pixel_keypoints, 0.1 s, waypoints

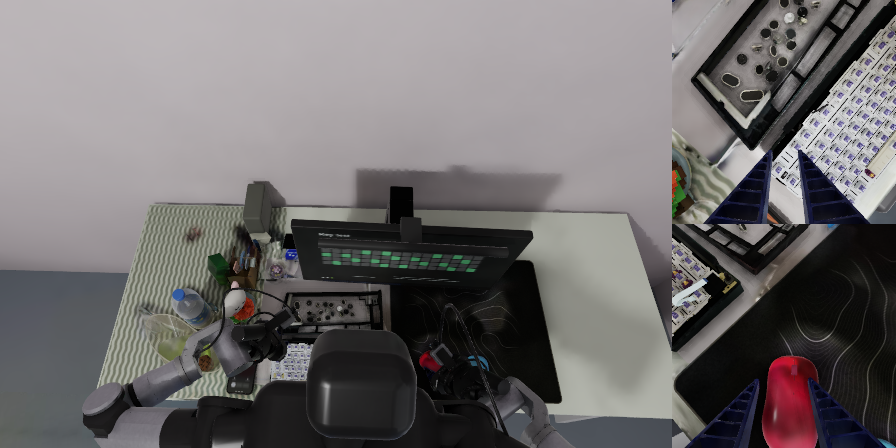R 275 396 1238, -39 -6 92, 75 -59 28, 48. L -150 332 1250, 38 16 91, 63 68 -38, 27. Camera 1339, -2 -48 -88

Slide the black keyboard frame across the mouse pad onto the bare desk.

R582677520557682520563665515 L426677499452678500445663498
